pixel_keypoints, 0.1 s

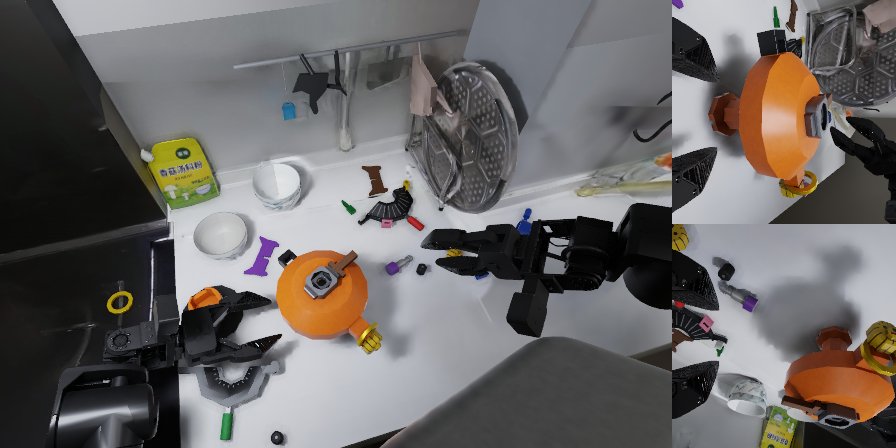R 181 55 702, -64 7 77, -64 -60 -48, 52. L -118 181 710, 87 -10 48, 38 76 -52, 66. Camera 766, 0 -56 -83

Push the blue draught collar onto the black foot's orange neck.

R666531489619552499595517503 L374664500446674498432610502
